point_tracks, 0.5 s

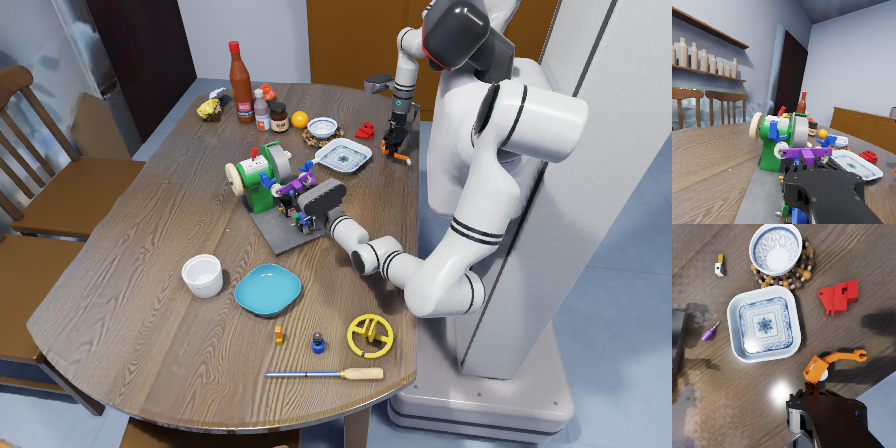R 175 -221 1286, -7 77 64, 72 -40 56, 9. L -87 -83 1035, -49 -45 74, 83 -51 24, 18. Camera 807, -1 -70 -71
0: (399.6, 114.9, 1.210)
1: (390.1, 153.1, 1.278)
2: (396.3, 150.1, 1.295)
10: (323.4, 211.2, 0.946)
11: (306.8, 186.4, 1.040)
12: (293.8, 193.9, 1.031)

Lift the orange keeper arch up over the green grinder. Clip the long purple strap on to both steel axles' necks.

0: (399.6, 114.9, 1.210)
1: (391.1, 152.6, 1.281)
2: (395.3, 150.6, 1.292)
10: (321.7, 212.4, 0.946)
11: (302.3, 189.2, 1.037)
12: (295.4, 193.2, 1.032)
